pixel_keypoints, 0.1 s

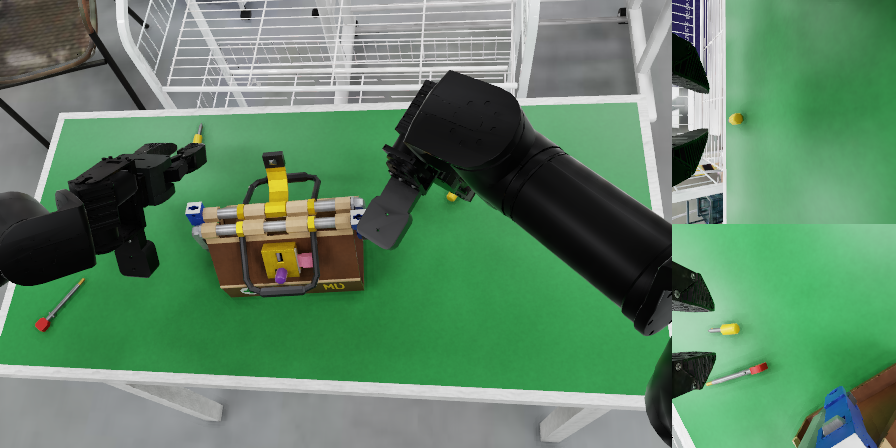R 155 -58 877, 25 16 95, -81 -51 30, 34. L -238 -123 993, 21 -43 88, -98 -6 21, 35. Camera 915, -16 -41 -90

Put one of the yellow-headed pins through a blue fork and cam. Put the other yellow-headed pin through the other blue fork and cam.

R599410509630454505593426508 L318422507334381506366381507
